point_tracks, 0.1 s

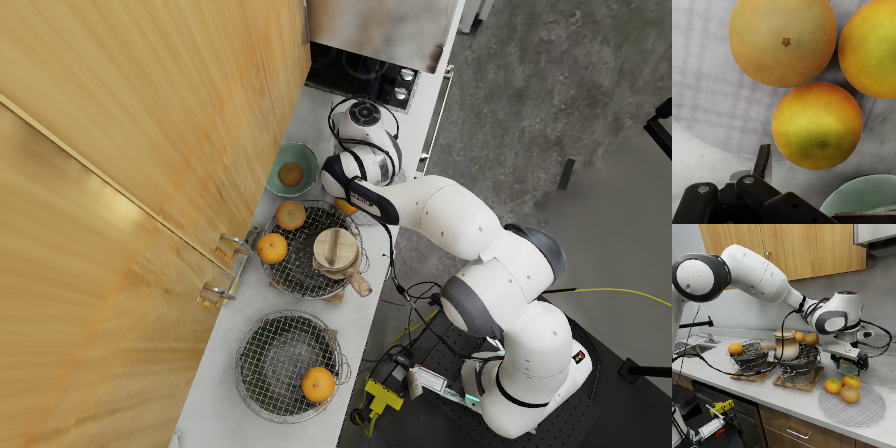R 14 -146 1314, -13 26 96, -50 82 -29, 88. Camera 1510, 0 -27 -96
0: (347.6, 154.8, 1.199)
1: (350.4, 157.1, 1.330)
2: (331.3, 187.2, 1.298)

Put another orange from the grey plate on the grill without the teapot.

0: (345.5, 154.6, 1.207)
1: (349.1, 155.4, 1.337)
2: (329.6, 185.5, 1.309)
